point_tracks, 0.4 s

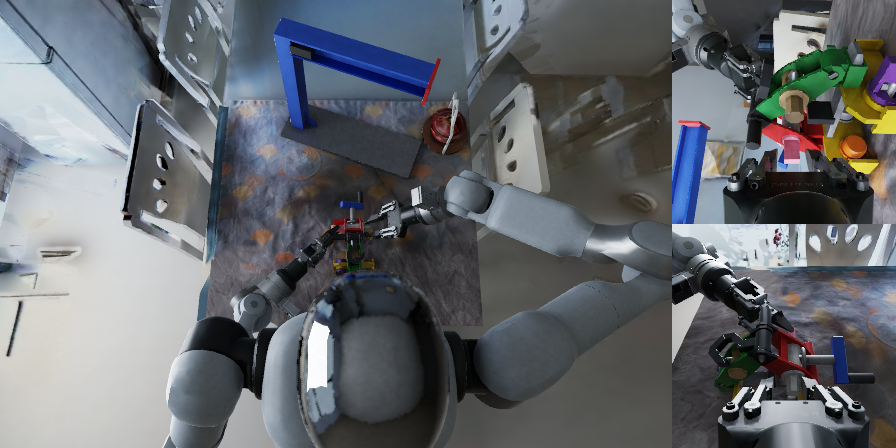R 81 14 1156, -69 25 68, -2 -94 33, 32. L 1 19 1168, 71 -67 22, 3 33 94, 34. Camera 1217, -1 -31 -95
0: (404.1, 217.4, 1.074)
1: (367.8, 239.0, 1.147)
2: (367.0, 219.8, 1.164)
10: (303.4, 263.0, 1.142)
11: (336.7, 234.5, 1.193)
12: (336.2, 227.9, 1.142)

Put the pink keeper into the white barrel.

0: (412.3, 214.2, 1.065)
1: (375.4, 235.9, 1.139)
2: (374.7, 216.5, 1.156)
10: (297.6, 268.1, 1.138)
11: (331.2, 239.2, 1.190)
12: (330.4, 232.9, 1.139)
